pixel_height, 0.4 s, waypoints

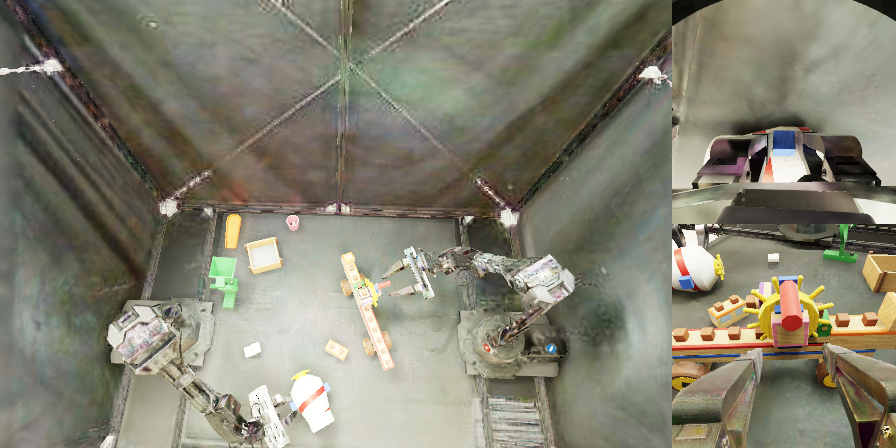R 171 1115 346, -91 26 -32, -34 -3 94, 44. L -104 1197 27, 44 86 25, -49 0 87, 22. Camera 1244, 1 90 44, 100 -2 0

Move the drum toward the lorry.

R389286130500500500501 L291407047500500500513
